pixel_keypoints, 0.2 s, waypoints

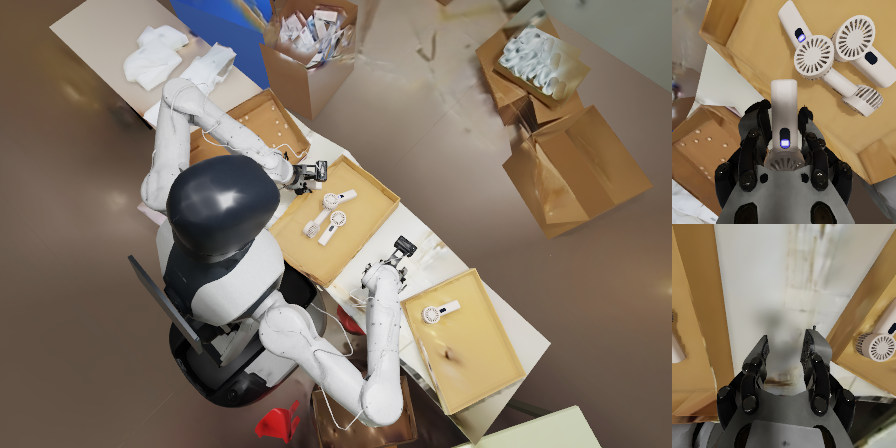R 203 153 1323, 30 -7 95, 77 60 -20, 47. L -99 -142 1393, 43 13 89, 1 99 -15, 35. Camera 1423, 0 -29 -96

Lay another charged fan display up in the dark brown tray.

R544569504542551503555564507 L450421510468440510467425508
